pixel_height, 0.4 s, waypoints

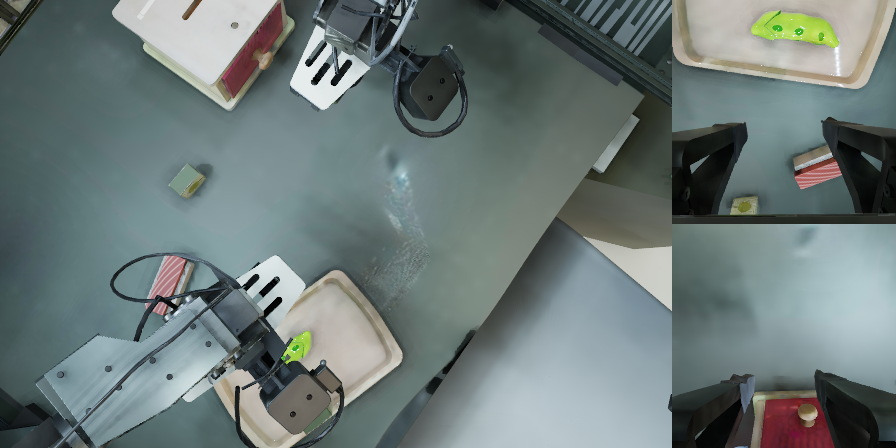R -3 616 233, -9 100 4, -60 -2 -80, 45. L -106 621 -48, -3 100 -4, -70 -5 -71, 55. Camera 727, -1 100 8, 100 1 0

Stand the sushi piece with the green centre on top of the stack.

R343067107501499498501 L224269105501495498501
